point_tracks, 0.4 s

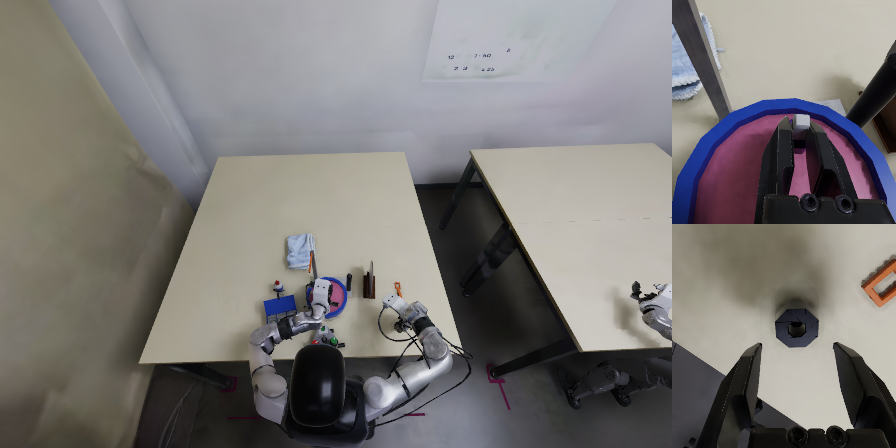R 248 381 1001, -8 56 82, 70 -56 45, 50. L -26 238 1038, 24 -45 86, 97 20 -16, 11. Camera 1072, -2 -62 -79
0: (412.5, 316.9, 0.902)
1: (396.9, 332.8, 0.985)
2: (407.8, 319.1, 1.017)
10: (320.4, 307.7, 0.935)
11: (333.2, 286.4, 1.036)
12: (325.6, 284.5, 1.041)

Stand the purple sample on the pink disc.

0: (412.5, 316.9, 0.902)
1: (396.8, 332.8, 0.985)
2: (407.8, 319.1, 1.017)
10: (319.9, 307.9, 0.940)
11: (331.4, 286.2, 1.041)
12: (326.4, 285.0, 1.044)
